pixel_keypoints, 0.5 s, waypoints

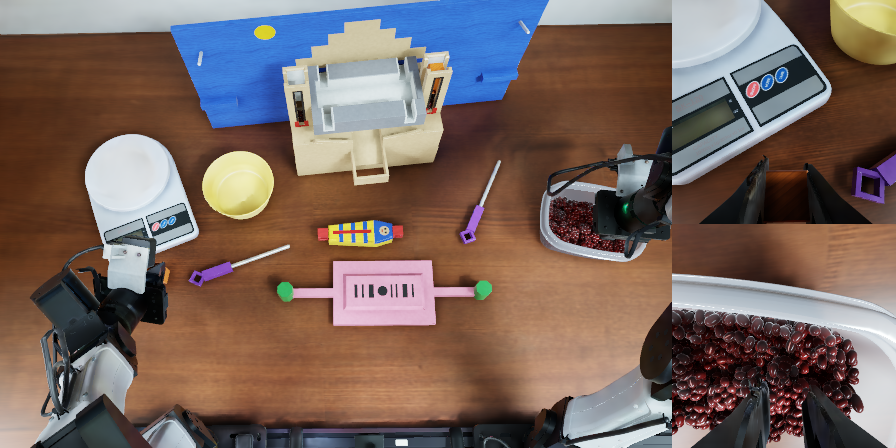R 431 2 890, 4 18 98, 99 9 -5, 16. L -287 70 879, 12 -48 87, 99 13 -7, 22. Camera 895, -1 -35 -94

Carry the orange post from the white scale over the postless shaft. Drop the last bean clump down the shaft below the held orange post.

R797484526747505522775508522 L281633483322564486311561484
